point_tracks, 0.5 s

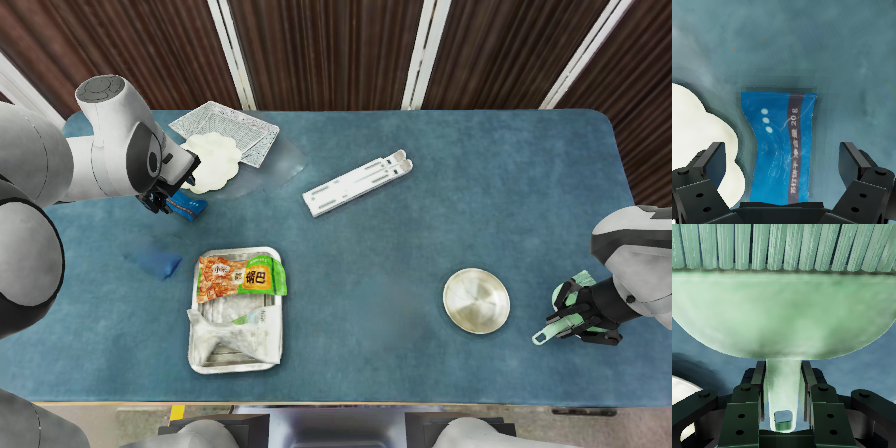R 436 196 779, -36 54 76, 51 80 -33, 20. L -348 -64 887, 0 42 91, -50 79 -36, 72. Camera 852, -1 -40 -92
0: (615.1, 300.4, 0.688)
1: (553.4, 316.0, 0.786)
2: (567.6, 334.1, 0.773)
10: (157.1, 165.2, 0.778)
11: (165.3, 211.1, 0.871)
12: (191.9, 179.7, 0.904)

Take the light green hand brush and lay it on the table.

0: (603.2, 303.1, 0.715)
1: (546.6, 319.3, 0.813)
2: (558.0, 333.7, 0.802)
10: (176.1, 180.0, 0.818)
11: (180.5, 223.2, 0.908)
12: (206.1, 193.4, 0.944)
